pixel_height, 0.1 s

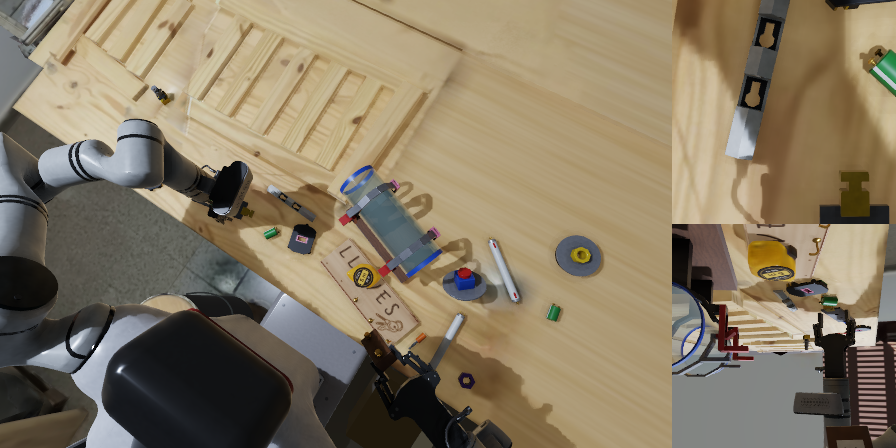R 22 534 -97, -65 11 76, -76 3 -65, 30. L -318 743 202, 0 100 1, -38 1 -92, 58. Camera 763, -10 97 20, 99 10 0

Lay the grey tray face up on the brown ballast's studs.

R388362229500500500470 L232206016500500500499
